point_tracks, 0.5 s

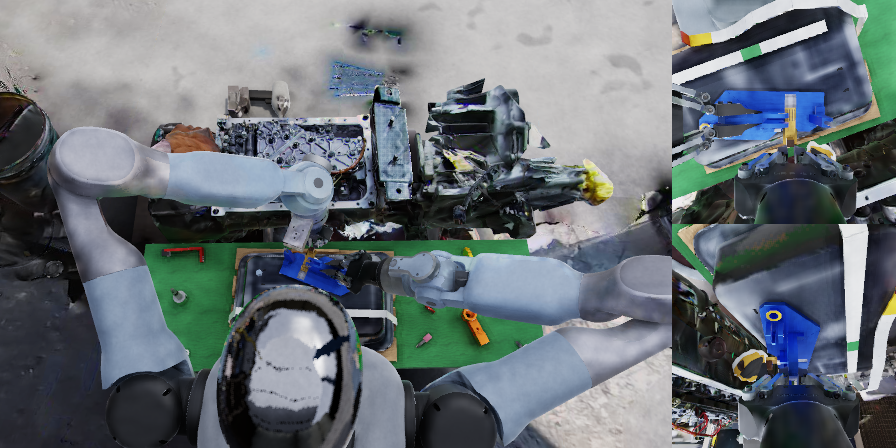R -26 99 1147, -72 -1 69, -36 86 -36, 12. L -54 51 1190, -1 38 92, -94 -32 13, 11. Camera 1726, 1 -38 -92
0: (365.4, 272.4, 1.065)
1: (327.1, 262.0, 1.153)
2: (321.8, 274.8, 1.141)
10: (310.8, 226.2, 1.079)
11: (306.7, 243.7, 1.192)
12: (319.0, 248.1, 1.188)

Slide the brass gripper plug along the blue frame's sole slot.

0: (365.4, 272.4, 1.065)
1: (326.2, 264.2, 1.151)
2: (322.9, 272.1, 1.144)
10: (308.5, 232.0, 1.075)
11: (306.6, 250.2, 1.187)
12: (314.6, 253.0, 1.184)
